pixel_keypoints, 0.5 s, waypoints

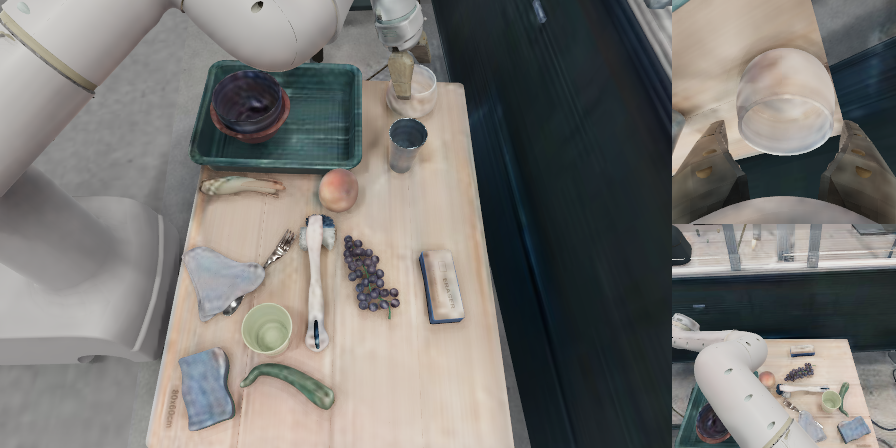R 172 -318 942, 33 56 76, 45 -80 40, 119. Camera 768, 1 -45 -89

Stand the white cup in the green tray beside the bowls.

R565213507566317509587258504
